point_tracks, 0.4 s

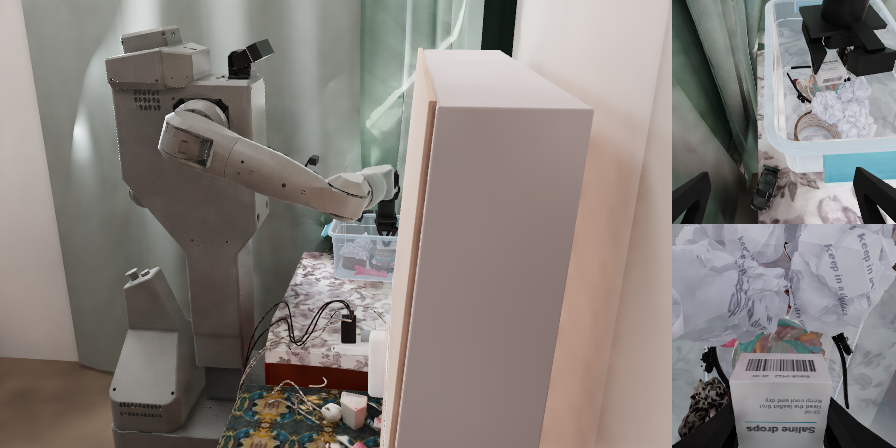R 162 55 2077, 1 94 35, 0 -35 94, 46. L -46 -97 2152, 83 56 3, -20 34 -92, 89. Camera 873, 0 -94 -34
0: (386.4, 206.2, 2.036)
1: (386.3, 244.7, 2.047)
2: (384.9, 237.3, 2.108)
10: (293.0, 175.7, 2.148)
11: (318.9, 200.5, 2.102)
12: (325.9, 190.7, 2.202)

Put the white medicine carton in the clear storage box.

0: (385.6, 208.8, 2.039)
1: (385.6, 248.3, 2.041)
2: (383.8, 239.0, 2.119)
